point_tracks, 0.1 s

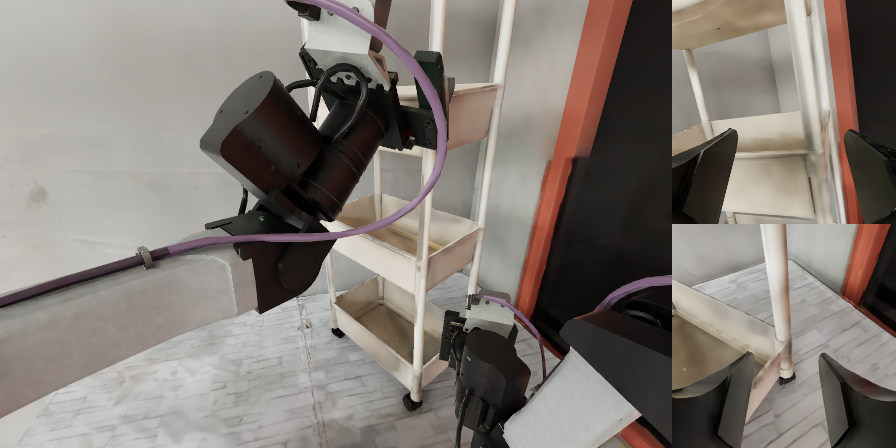R 250 201 585, 35 -40 85, 94 12 -33, 53. L 82 -164 358, 50 -84 23, 81 34 -48, 87. Camera 567, -4 -92 -40
0: (473.3, 388.2, 0.483)
1: (451.1, 328.9, 0.597)
2: (493.9, 338.0, 0.573)
10: (357.2, 163.1, 0.330)
11: (455.1, 85.2, 0.333)
12: (367.9, 73.3, 0.384)

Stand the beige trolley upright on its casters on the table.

0: (474.4, 384.3, 0.476)
1: (451.8, 323.2, 0.588)
2: (495.7, 332.4, 0.564)
10: (357.7, 151.8, 0.312)
11: (458.6, 55.2, 0.303)
12: (364.9, 55.0, 0.361)
